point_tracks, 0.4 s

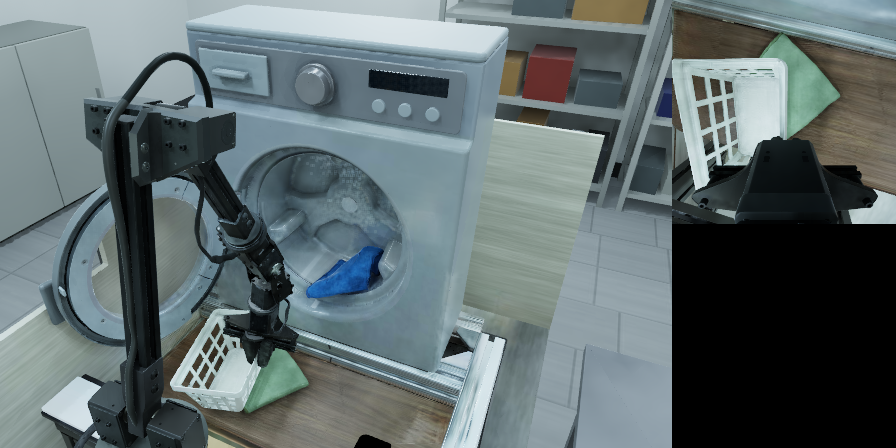R -105 177 715, -13 81 57, 97 23 -11, 7. Camera 613, 0 -85 -53
0: (262.5, 289.0, 0.647)
1: (248.6, 352.3, 0.717)
2: (267.6, 357.4, 0.714)

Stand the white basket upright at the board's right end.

0: (264.8, 287.0, 0.646)
1: (252.6, 352.9, 0.713)
2: (266.9, 356.5, 0.711)
